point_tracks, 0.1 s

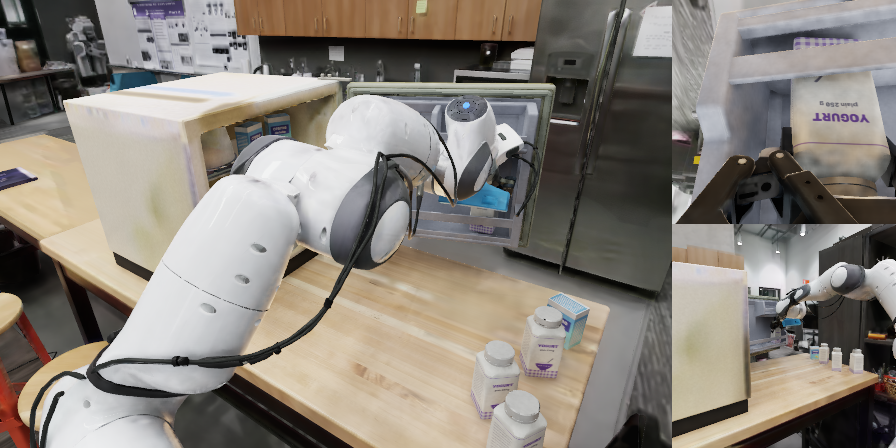R 355 -61 1036, 38 41 83, -86 -19 48, 57. Camera 622, -4 -90 -44
0: (480.5, 172.2, 0.936)
1: (502.7, 200.7, 1.017)
2: (469.3, 195.6, 1.054)

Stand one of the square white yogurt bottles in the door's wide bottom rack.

0: (481.6, 173.9, 0.946)
1: (493.9, 201.0, 1.037)
2: (477.8, 198.4, 1.055)
